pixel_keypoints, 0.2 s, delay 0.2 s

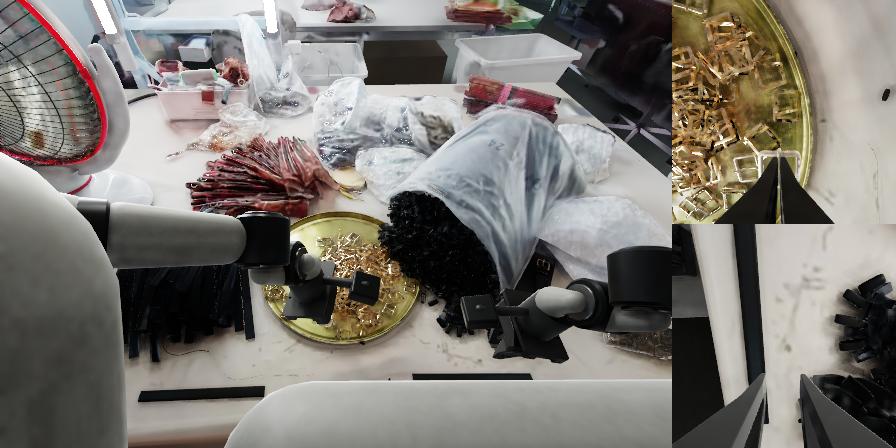R 263 200 537, -24 67 70, 5 -72 70, 22. L -19 162 581, 24 70 67, -18 71 -68, 1. Base. Camera 590, 1 -69 -72

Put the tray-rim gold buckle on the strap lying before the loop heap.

R674598532632669535628641524 L432609453458674462460660457 B500500500
